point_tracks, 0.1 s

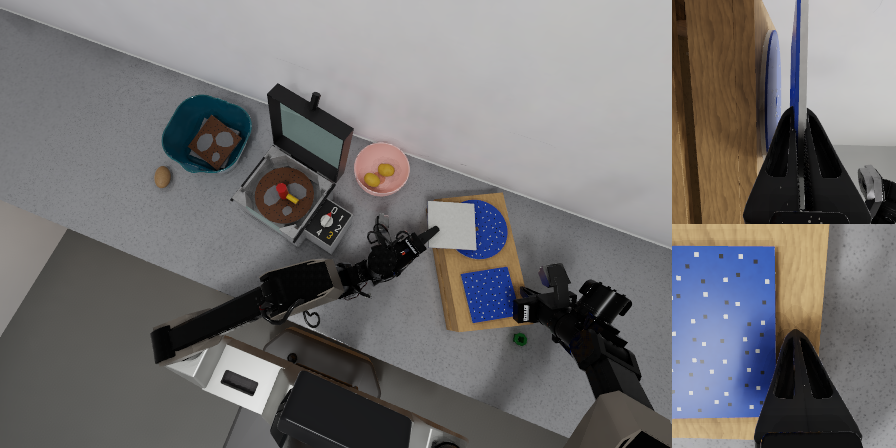R 432 154 780, -7 -28 96, 99 -14 3, 0. L 234 16 807, 82 -54 18, 5 -24 -97, 6. Camera 907, 0 -24 -97
0: (560.1, 319.4, 0.665)
1: (519.1, 291.6, 0.779)
2: (527.5, 290.3, 0.780)
10: (394.1, 259.0, 0.786)
11: (435.7, 229.6, 0.795)
12: (432.1, 232.0, 0.820)

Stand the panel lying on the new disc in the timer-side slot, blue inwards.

10: (383.5, 251.7, 0.755)
11: (426.4, 224.6, 0.777)
12: (422.6, 226.2, 0.796)
